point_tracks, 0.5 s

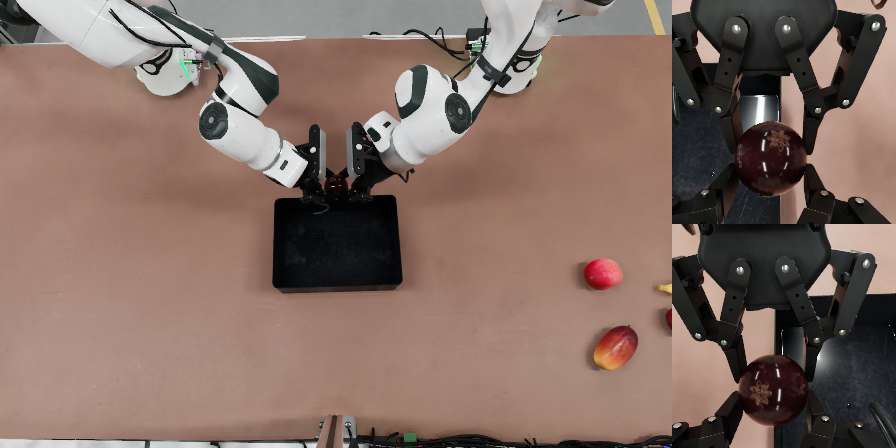R -15 -91 978, 58 26 77, 1 94 -33, 57. L 19 -91 979, -55 29 78, -2 -94 34, 57. Camera 1064, -2 -33 -94
0: (297.6, 168.5, 0.885)
1: (329.7, 172.4, 0.991)
2: (330.0, 201.3, 0.965)
10: (374.4, 166.6, 0.885)
11: (343.4, 172.4, 0.992)
12: (344.2, 201.2, 0.966)

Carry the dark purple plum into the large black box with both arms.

0: (298.4, 212.8, 0.875)
1: (331.0, 219.1, 0.974)
2: (331.3, 233.9, 0.962)
10: (371.2, 210.5, 0.876)
11: (340.0, 218.6, 0.976)
12: (340.4, 233.4, 0.964)
